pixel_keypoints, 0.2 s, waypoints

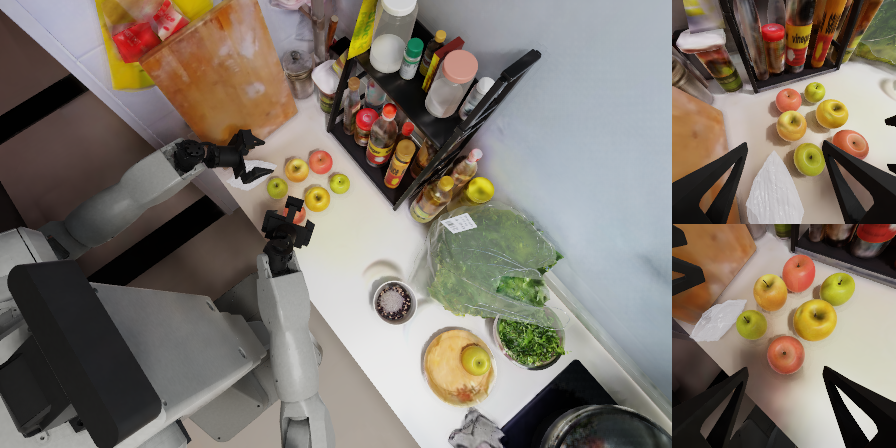R -127 -16 1037, 6 -46 89, 95 30 10, 88. L -201 -190 1030, 78 -10 62, 29 93 -22, 89. Camera 1110, 0 -23 -97

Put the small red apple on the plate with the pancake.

R448522500436482500475501500 L389400500434424501425377499
